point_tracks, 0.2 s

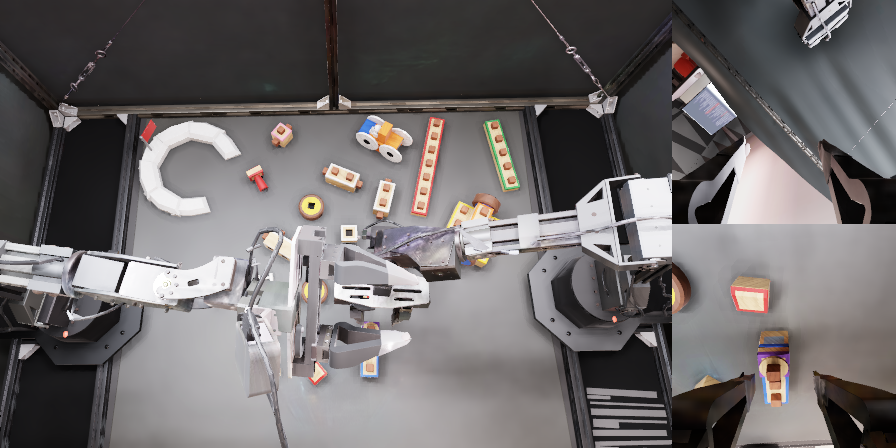R 72 165 833, 1 54 84, 100 4 -4, 47. L 64 82 459, 99 11 -9, 7 -94 -35, 56. Camera 925, -1 -31 -95
0: (382.4, 289.5, 0.732)
1: (358.5, 318.1, 0.834)
2: (397.0, 319.9, 0.832)
10: (279.8, 294.2, 0.469)
11: (407.6, 273.5, 0.446)
12: (398.2, 343.2, 0.472)

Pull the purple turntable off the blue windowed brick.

0: (377.1, 297.3, 0.733)
1: (351.6, 325.7, 0.834)
2: (390.6, 327.2, 0.833)
10: (288.0, 310.1, 0.459)
11: (421.0, 305.2, 0.428)
12: (404.3, 372.1, 0.459)
